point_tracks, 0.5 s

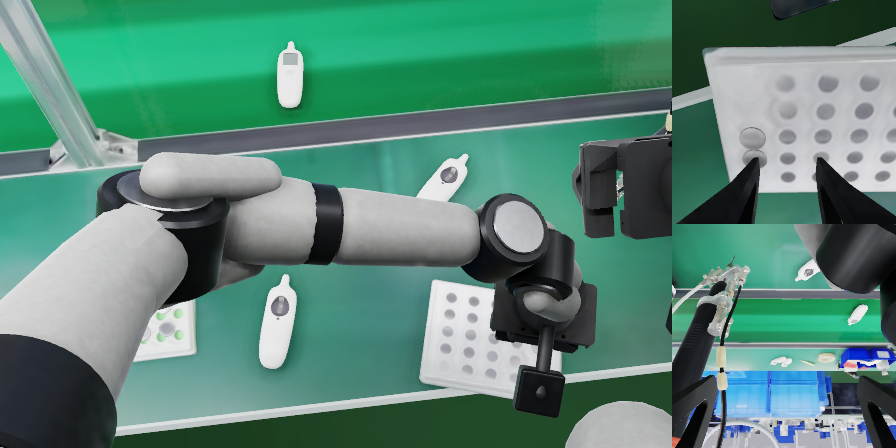R 237 -38 576, -7 -13 99, -99 11 -6, 89. L 212 120 823, 0 42 91, -98 -17 8, 36. Camera 860, 0 -45 -89
0: (729.2, 187.7, 0.458)
1: (704.2, 168.8, 0.580)
2: (569.5, 183.3, 0.573)
10: (553.1, 296.4, 0.714)
11: (499.9, 326.8, 0.826)
12: (549.9, 335.9, 0.821)

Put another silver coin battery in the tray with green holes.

0: (729.2, 187.7, 0.458)
1: (704.1, 168.8, 0.580)
2: (569.5, 183.3, 0.573)
10: (577.6, 304.8, 0.715)
11: (519.5, 333.2, 0.827)
12: (570.2, 342.6, 0.823)
